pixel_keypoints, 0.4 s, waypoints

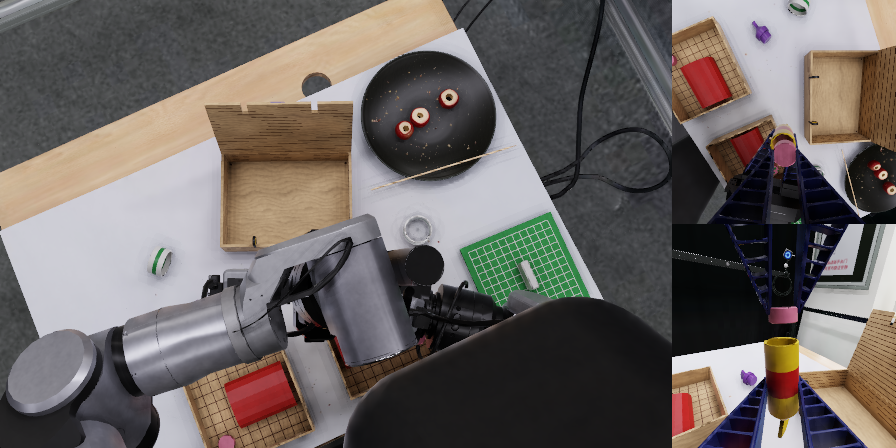R -26 82 992, -97 -23 -4, 23 -97 5, 30. L -36 74 918, -25 7 97, -1 -100 7, 23. Camera 1129, 0 -17 -99

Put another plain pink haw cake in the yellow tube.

R567621500477611500484571500 L494592506471572505471608506
